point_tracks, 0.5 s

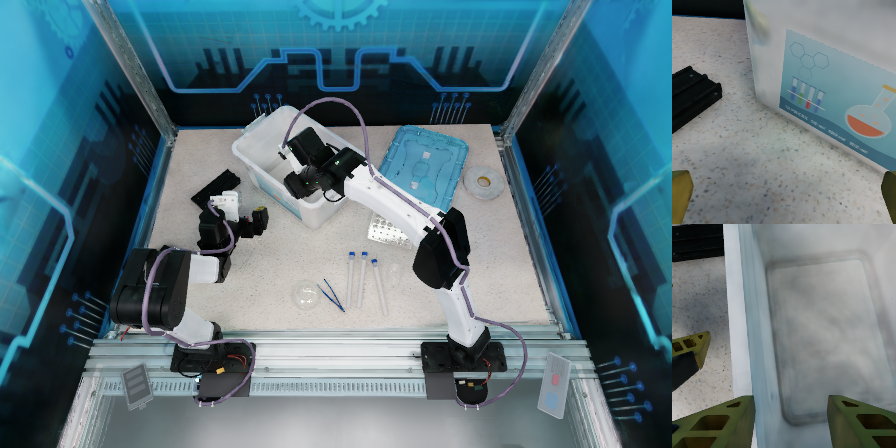R -92 -109 929, -41 -3 91, 74 -60 31, 34. L -254 -41 1026, 18 -59 79, 98 5 -19, 93. Camera 959, 0 -50 -87
0: (316.5, 176.6, 0.819)
1: (291.1, 186.8, 0.920)
2: (307.6, 174.8, 0.937)
10: (227.1, 235.9, 0.932)
11: (264.0, 210.1, 1.015)
12: (226.0, 208.4, 1.036)

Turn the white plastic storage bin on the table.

0: (303.5, 172.3, 0.821)
1: (273.3, 181.6, 0.912)
2: (288.4, 168.4, 0.932)
10: (227.1, 235.8, 0.931)
11: (263.9, 210.0, 1.015)
12: (226.0, 208.3, 1.036)
